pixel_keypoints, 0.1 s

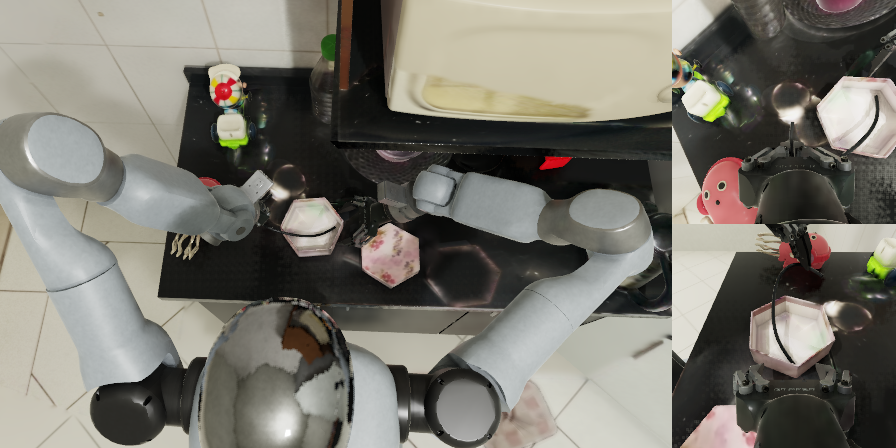R 7 9 1261, -67 25 70, 1 -94 34, 78. L -175 -48 1221, 7 -10 99, 73 69 2, 6. Camera 1217, 1 -34 -94

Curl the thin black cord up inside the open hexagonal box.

R539486500503533501503479499 L415474504432473503427464504
